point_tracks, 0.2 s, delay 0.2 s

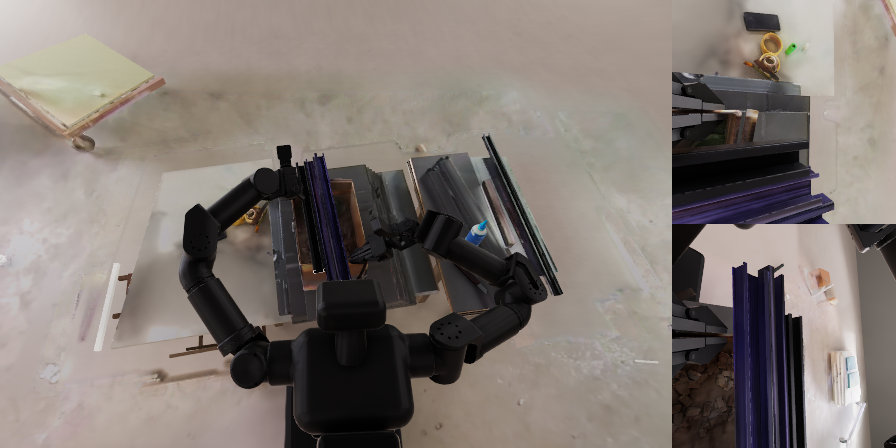R 58 112 1133, -83 44 36, -19 -81 55, 5. L -163 -119 1277, -9 5 100, 99 -13 9, 4. Camera 1265, 0 -50 -86
0: (386.9, 243.3, 1.090)
1: (354.9, 262.2, 1.126)
2: (353.2, 255.6, 1.140)
10: (289.4, 186.0, 1.157)
11: (294.2, 190.7, 1.278)
12: (287.5, 191.5, 1.276)

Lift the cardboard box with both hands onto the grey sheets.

0: (402.2, 241.7, 1.106)
1: (369.7, 259.2, 1.144)
2: (368.4, 253.9, 1.155)
10: (304.7, 184.6, 1.171)
11: (307.6, 189.5, 1.292)
12: (302.1, 190.1, 1.290)
